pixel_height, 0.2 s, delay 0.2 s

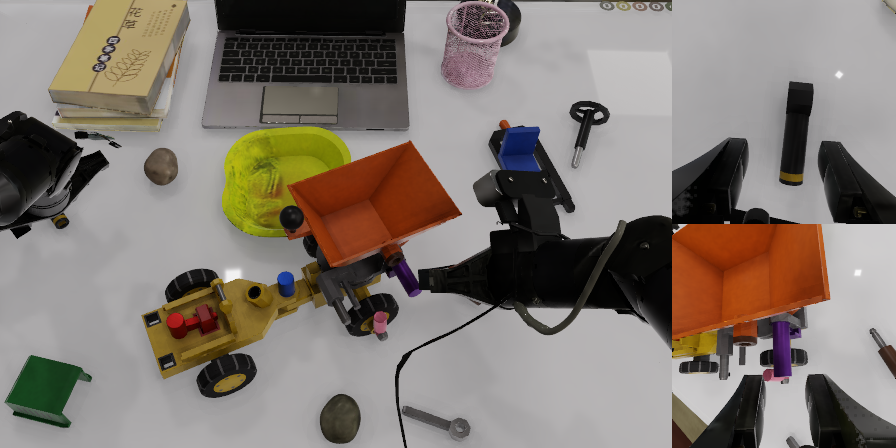R 110 588 336, -60 71 38, 80 49 34, 25. L -363 693 496, -36 87 34, 73 3 68, 44. Camera 726, 0 83 56, 100 0 0

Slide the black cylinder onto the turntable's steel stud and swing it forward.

R447278138500500500499 L039186046509506503499
